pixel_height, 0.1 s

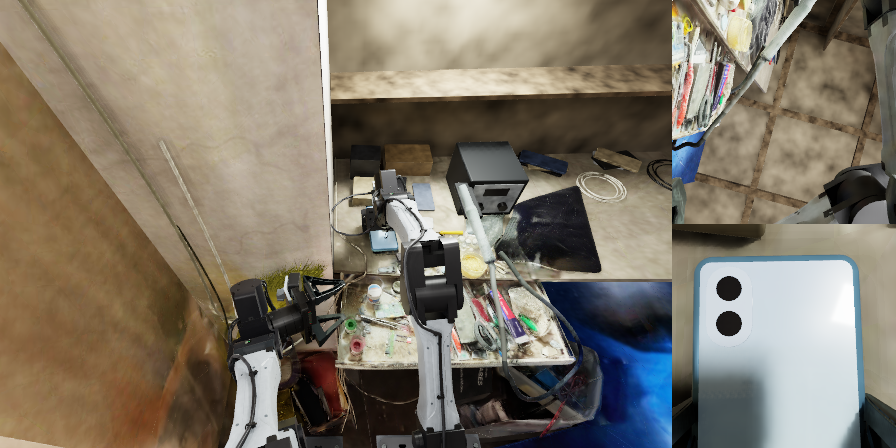R 118 774 637, -2 87 49, 100 -1 5, 77. L -9 634 314, 90 12 42, 0 -96 28, 98. Camera 802, -2 77 64, 100 2 0

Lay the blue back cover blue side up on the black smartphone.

R382227018499501499489 L339302168500500500501
